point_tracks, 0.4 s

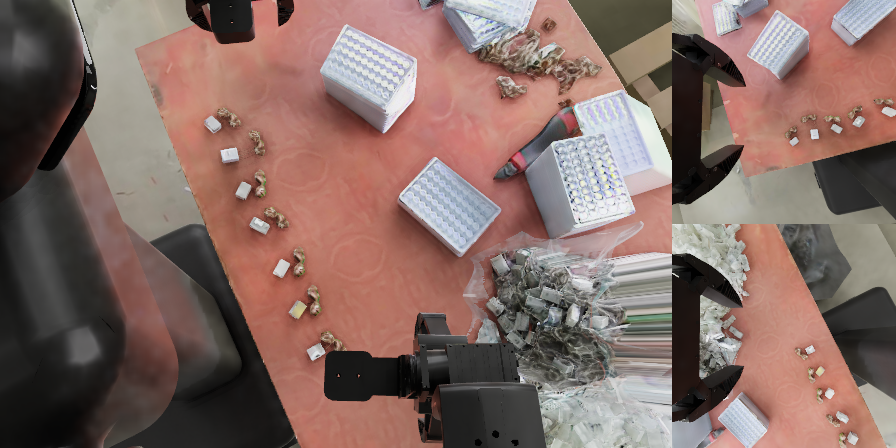R 112 194 796, 0 27 96, 0 -96 27, 94. L -132 -290 930, 0 27 96, -100 9 -3, 94. Camera 952, 0 -27 -96
0: (440.6, 374.6, 0.681)
1: (427.0, 425.9, 0.781)
2: (423.5, 332.4, 0.812)
10: (233.6, -26.4, 0.815)
11: (207.3, 30.0, 0.929)
12: (285.0, 23.3, 0.932)

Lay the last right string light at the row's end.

done
